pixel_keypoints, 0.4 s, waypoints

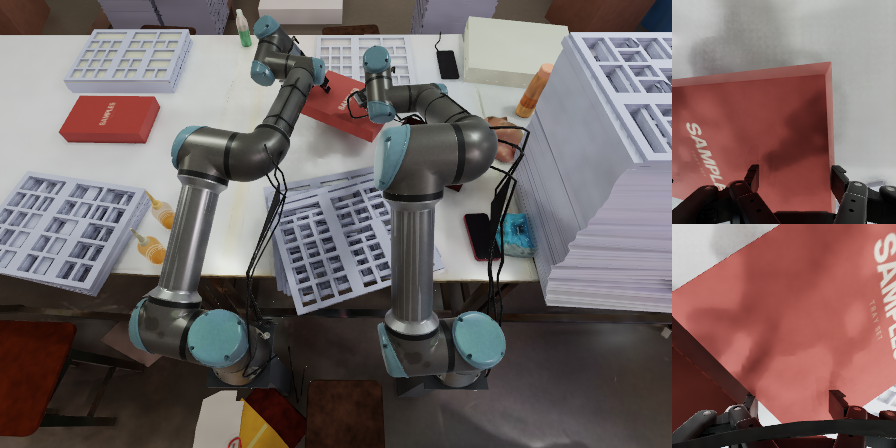R 169 -423 1258, 19 8 98, -49 -86 17, 72. L -56 -502 1304, 52 29 81, -73 -35 59, 72. Camera 984, -1 -51 -86

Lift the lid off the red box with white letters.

R542303503551340503538309503 L466269502478298499493301504
